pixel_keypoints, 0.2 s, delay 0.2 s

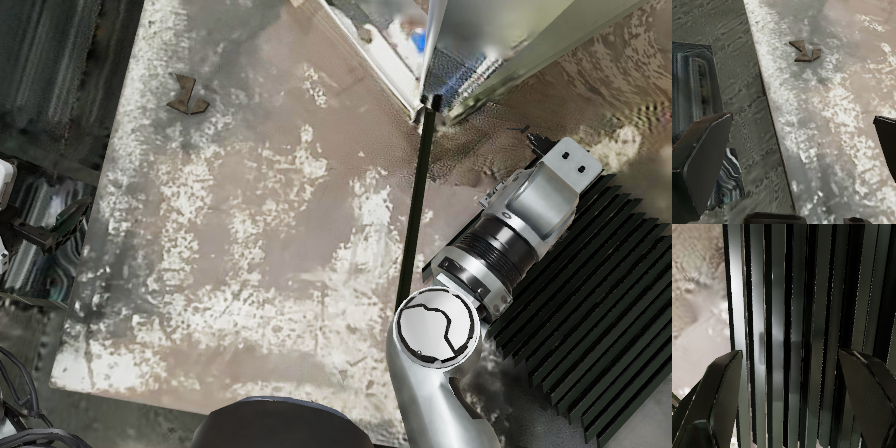R 200 0 909, 18 8 98, 69 70 -19, 53. L -281 -36 806, 37 -55 75, 90 42 -14, 82. Camera 934, 0 -25 -97

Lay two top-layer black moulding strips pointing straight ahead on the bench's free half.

R685495517659477514704541515
